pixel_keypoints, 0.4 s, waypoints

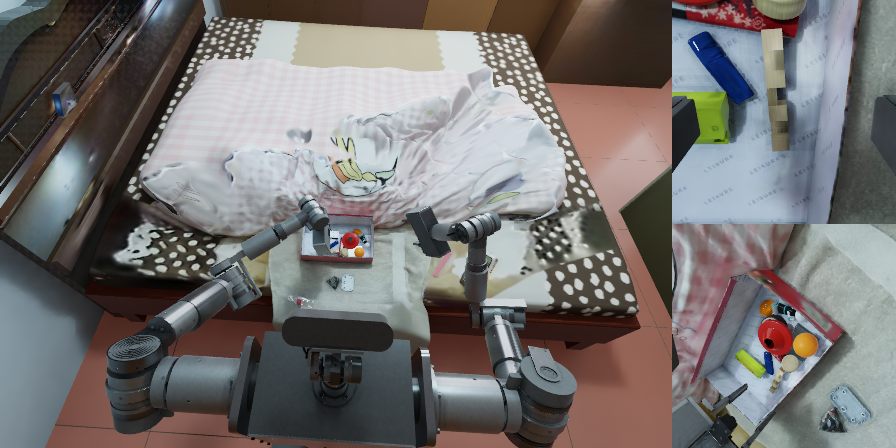R 251 25 1183, -25 1 97, 44 89 10, 80. L -28 81 1354, 20 49 85, 3 86 -50, 61. Camera 1263, 2 -56 -83

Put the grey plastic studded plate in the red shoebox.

R591513501567490501581534502 L497510433502555428505519441
